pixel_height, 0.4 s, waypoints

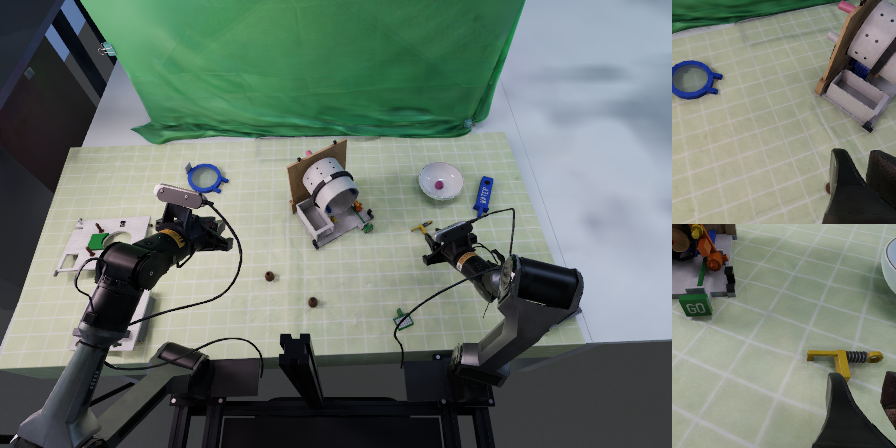R 257 882 464, -35 51 78, 90 -4 43, 26. L -229 649 365, 25 69 68, 95 -4 -32, 15. Camera 934, 0 87 49, 100 0 0

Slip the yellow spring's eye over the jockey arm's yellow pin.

R435240041498500502501 L215224284500500500499
